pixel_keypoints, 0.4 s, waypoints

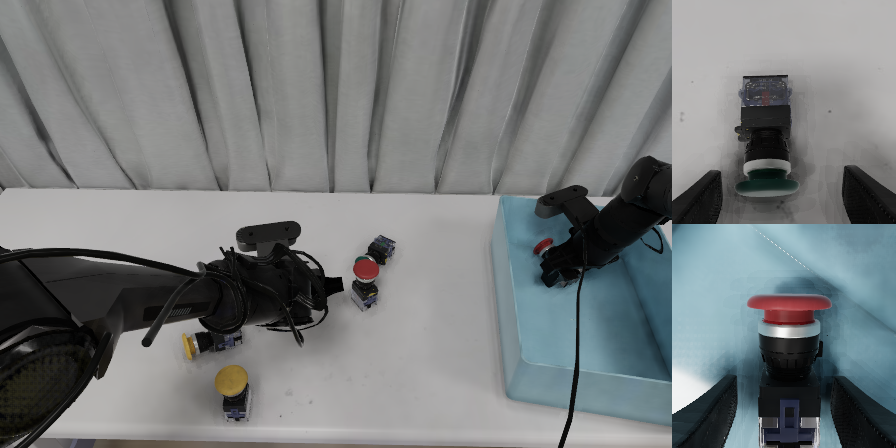R 363 77 732, -12 56 82, 91 -27 31, 54. L -80 102 670, -13 15 98, 98 -15 15, 67. Camera 556, 1 -75 -66

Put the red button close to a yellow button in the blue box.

R771509501707583499744560501 L439584471465575477408592474
